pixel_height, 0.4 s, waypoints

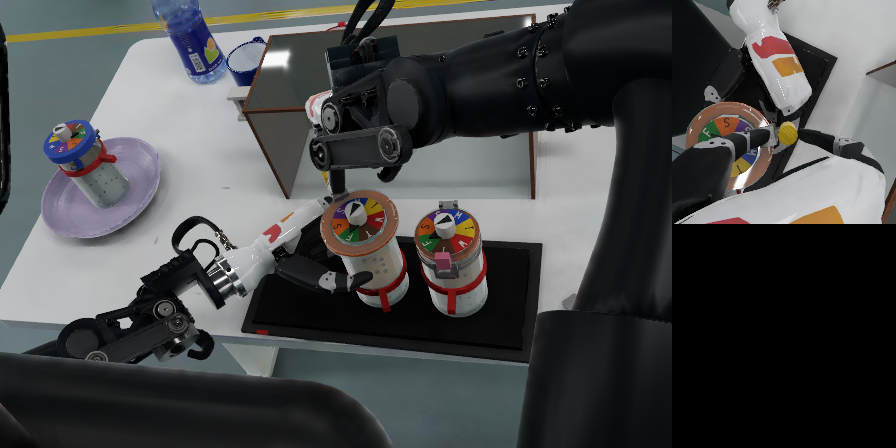R -147 542 488, -33 94 -7, -21 0 98, 24, tips -8 109 204, -9 157 208, -16 119 145, -37 124 145, -55 128 144. L -125 626 440, 91 22 -36, 37 -3 93, 65, tips -17 103 185, -14 193 188, 1 134 131, 21 141 129, 39 150 128. Camera 715, -20 77 60, 97 25 0

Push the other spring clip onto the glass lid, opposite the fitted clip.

R330159196501500500507t500501500i500499500m500500500 L364257078499500503454t501500500i500500500l500500500
